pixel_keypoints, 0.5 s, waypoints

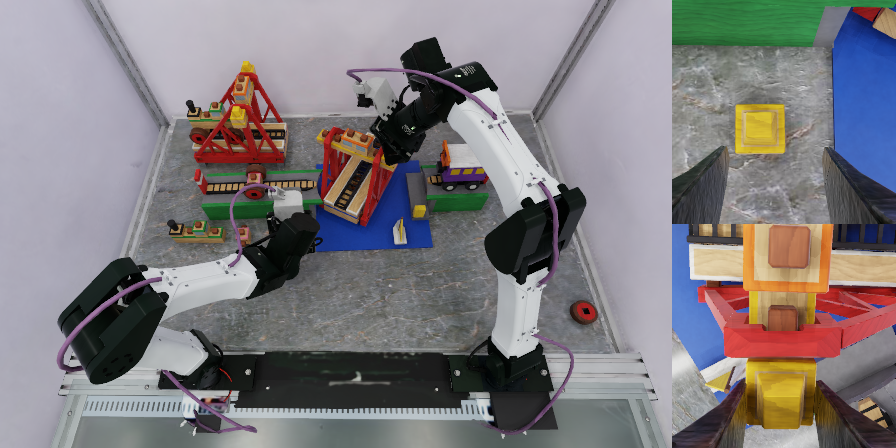R 116 -149 790, -48 18 86, 46 -78 42, 31. L -94 17 881, 1 -51 86, 100 -5 -3, 44. Camera 850, -3 -49 -87

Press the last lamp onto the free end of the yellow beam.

R593362500550405504558386497 L453560507469513507445516505
